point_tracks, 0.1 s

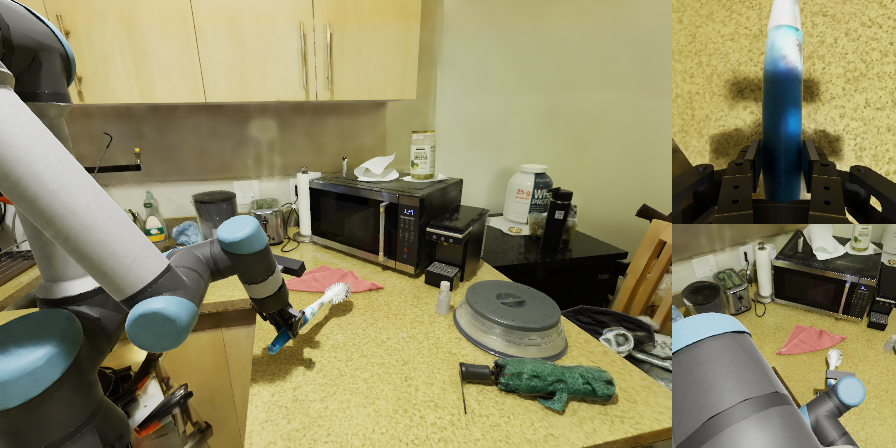R -113 240 704, 18 78 59, 88 14 -46, 29. Camera 542, -2 -94 -33
0: (270.1, 295.1, 0.633)
1: (277.8, 326.1, 0.716)
2: (295.0, 332.4, 0.693)

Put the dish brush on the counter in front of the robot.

0: (270.3, 295.9, 0.634)
1: (283.1, 328.6, 0.710)
2: (290.2, 331.3, 0.700)
